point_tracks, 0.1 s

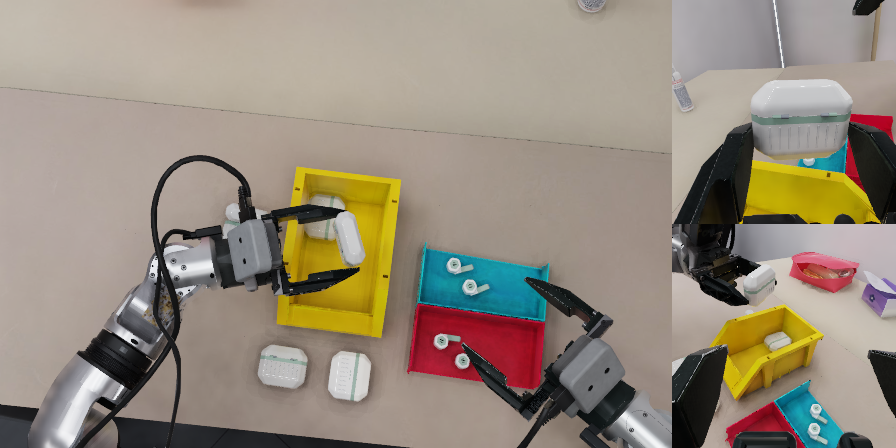R 157 86 802, -69 -61 39, 69 -72 11, 81. L 7 18 867, 98 -18 5, 19 97 -16, 53. Camera 1005, 0 -29 -96
0: (610.0, 405.5, 0.755)
1: (468.2, 356.6, 0.796)
2: (540.5, 277.7, 0.808)
10: (225.3, 263.4, 0.862)
11: (349.9, 276.9, 0.862)
12: (336.3, 206.5, 0.873)

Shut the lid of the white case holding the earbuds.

0: (639.3, 403.3, 0.765)
1: (495.9, 359.3, 0.802)
2: (564.2, 281.1, 0.823)
10: (227.0, 258.6, 0.859)
11: (347.5, 278.2, 0.882)
12: (338.7, 215.0, 0.892)
